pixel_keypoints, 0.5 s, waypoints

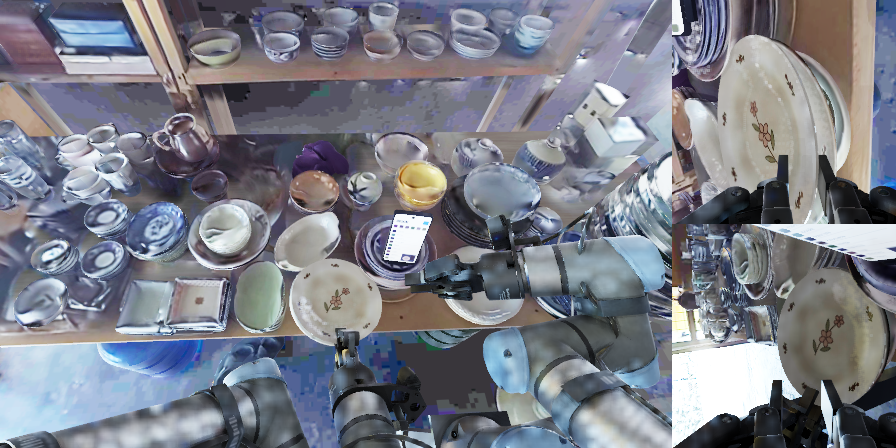R 139 106 567, -87 17 46, 47 53 70, 28. L 9 220 609, -14 -25 96, -8 97 24, 21. Camera 751, 3 -53 -85

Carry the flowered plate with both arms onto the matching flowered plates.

R650578500573581504581595497 L519761454506706464508672465
